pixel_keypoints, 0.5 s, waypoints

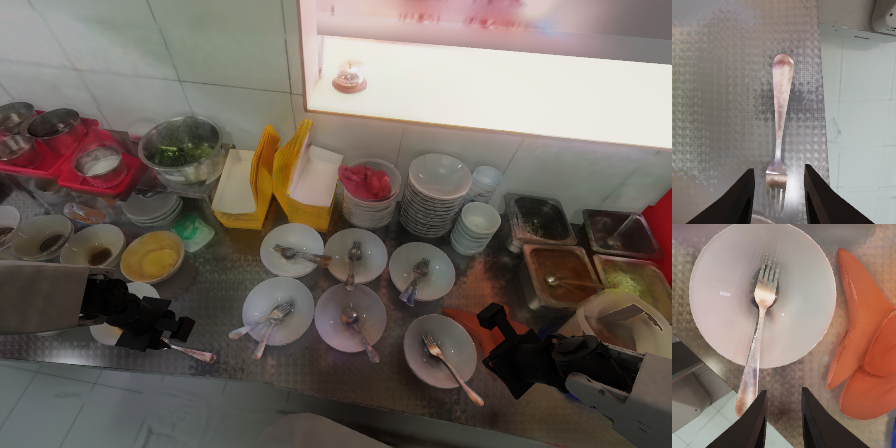R 299 261 636, -19 33 93, 83 -45 33, 21. L -361 246 716, 16 61 78, -21 79 -58, 30. Base. Head 21 53. Camera 834, 1 -59 -80

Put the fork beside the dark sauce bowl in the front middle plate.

R702708500646713499663692502 L289640497317693494331655499 B500500500
